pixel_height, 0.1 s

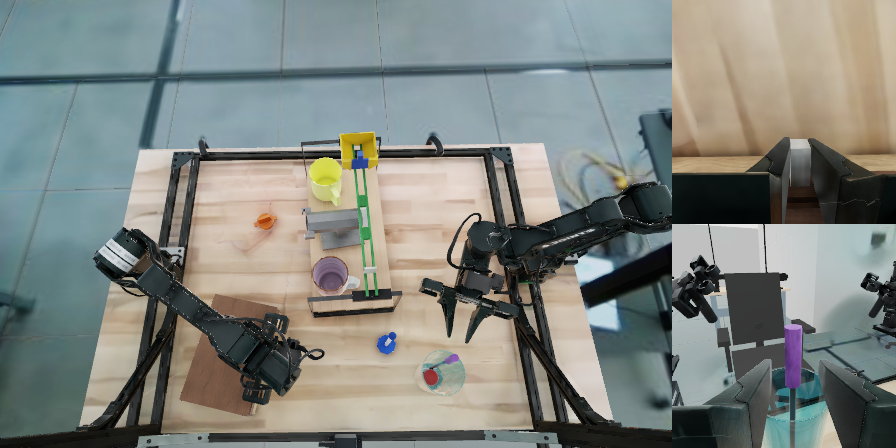R 224 813 123, -32 4 -95, -95 1 32, 30. L -163 992 88, 12 99 -3, -21 0 -98, 12. Camera 1036, -2 92 40, 100 2 0

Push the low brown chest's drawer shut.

R459334223500500500501 L272361042499500501518
